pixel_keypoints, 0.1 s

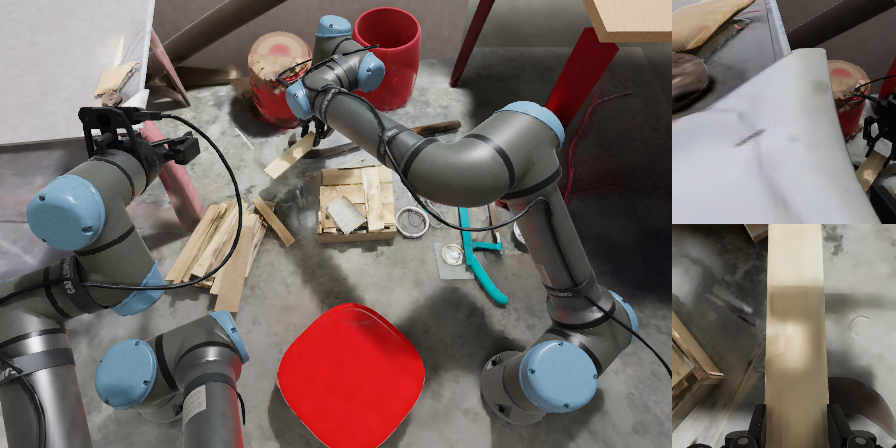R -71 -240 1142, -24 67 71, -73 -60 32, 43. L -304 -155 728, 2 -50 87, 100 -1 -2, 87. Camera 999, -1 -46 -89

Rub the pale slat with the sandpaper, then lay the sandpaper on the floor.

R536288457528353466521348454 L302407500
